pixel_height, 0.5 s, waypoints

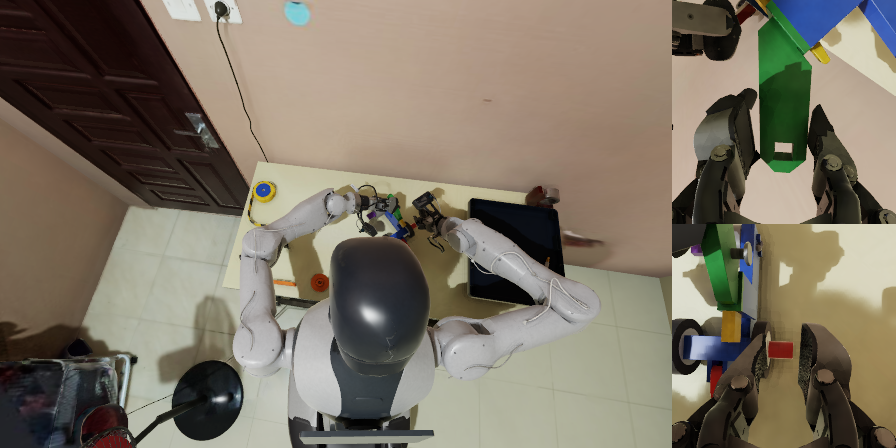R 304 1102 432, -41 73 55, 82 3 57, 24. L 208 1092 481, 93 35 13, -36 75 55, 37. Camera 1227, -1 94 34, 100 1 0

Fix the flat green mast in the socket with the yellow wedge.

R424206125500501499501 L385210143500513499463
